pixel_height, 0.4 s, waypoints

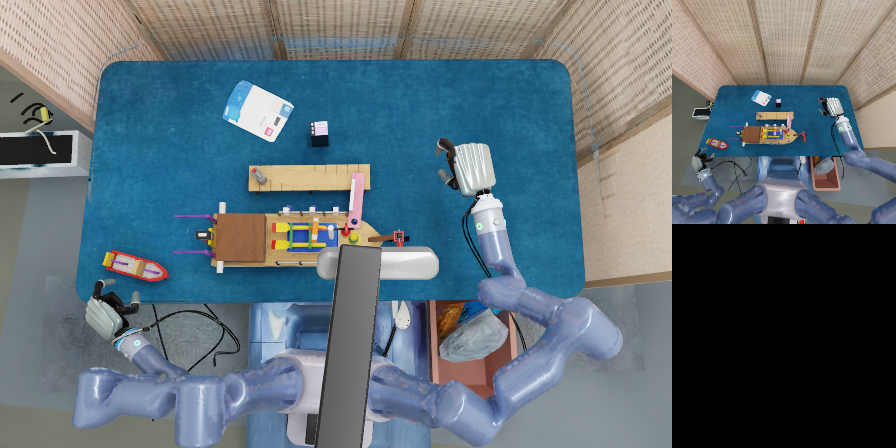R 229 1092 321, -63 74 22, -18 -42 89, 30, tips -33 83 130, -32 135 132, -28 83 92, -42 84 79, -72 98 93. L -539 1324 57, 29 57 77, -89 -14 44, 54, tips 19 73 127, 16 146 128, 15 85 84, 29 85 71, 58 99 87. Camera 1422, 0 99 17, 100 0 0

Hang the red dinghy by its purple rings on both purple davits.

R440164330500500500504t500500500i500500500l500500500 L127286066515477470506t500501500i500500500
